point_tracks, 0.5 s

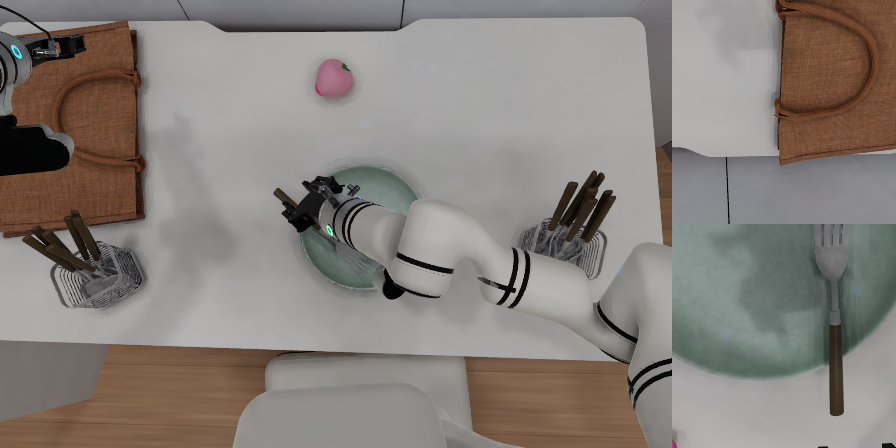R -54 -40 785, -46 -22 86, -68 71 -18, 38. L -363 -227 662, -16 -42 89, -99 10 -13, 61. Camera 889, -6 -18 -98
0: (336.5, 213.3, 0.681)
1: (313.1, 183.6, 0.790)
2: (286.1, 211.0, 0.779)
10: (9.8, 57.0, 0.555)
11: (13.5, 45.4, 0.657)
12: (81.2, 41.8, 0.667)

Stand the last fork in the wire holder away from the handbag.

0: (324.1, 219.7, 0.686)
1: (305.3, 186.1, 0.794)
2: (279.3, 215.6, 0.788)
10: (9.9, 57.0, 0.555)
11: (13.0, 45.5, 0.657)
12: (81.8, 41.8, 0.668)
